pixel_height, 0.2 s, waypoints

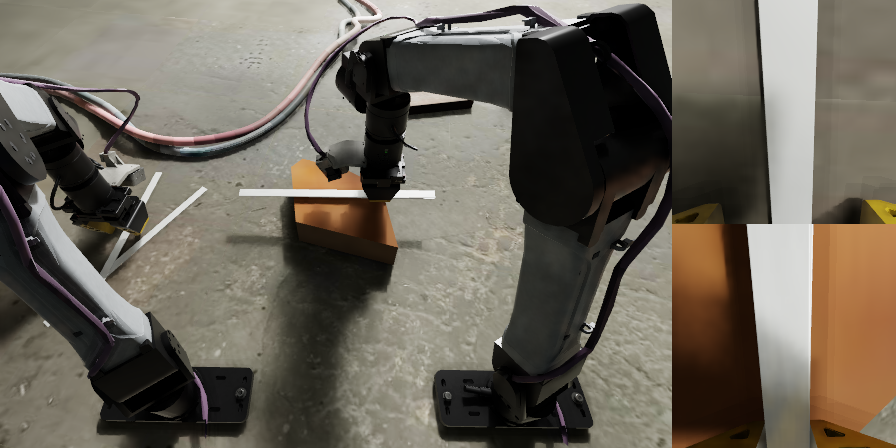R 69 471 398, 1 100 0, 3 0 100, 14. L -400 533 366, 2 100 -3, 99 -2 -10, 47. Camera 549, -1 82 57, 100 1 0

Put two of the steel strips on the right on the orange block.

R379194075499499500486 L128229006501500501499
